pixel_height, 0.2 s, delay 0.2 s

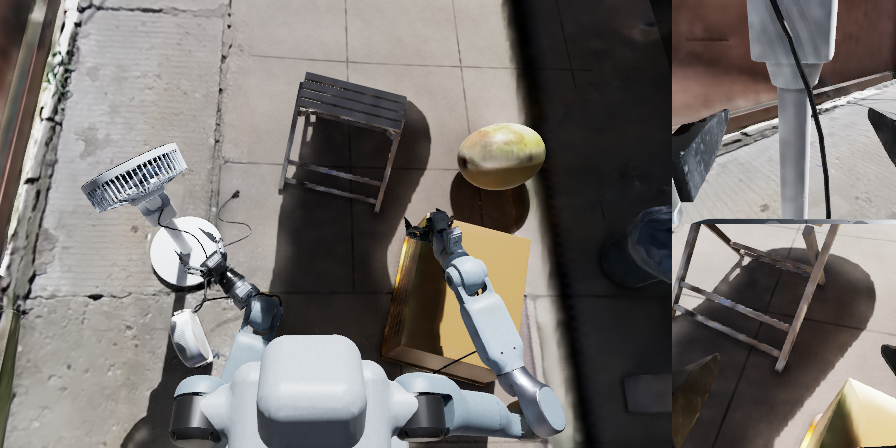R 328 1361 541, -23 57 79, 96 -1 29, 101. L -339 1306 427, -74 -10 67, 67 0 74, 87. Camera 1749, 5 94 35, 100 -5 0

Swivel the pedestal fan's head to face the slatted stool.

L177229446500500500495
